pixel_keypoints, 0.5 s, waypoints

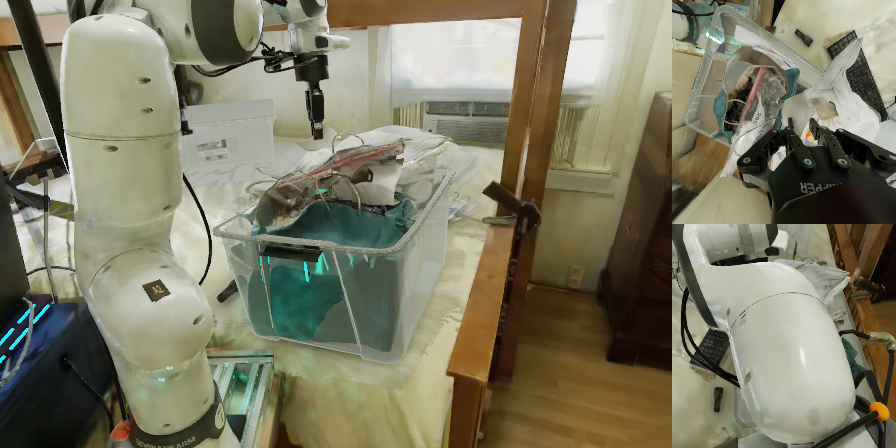R -42 -207 962, 8 95 29, -15 -27 95, 31. Camera 657, -6 -89 -46

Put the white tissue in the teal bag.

R459295400472383429468382399
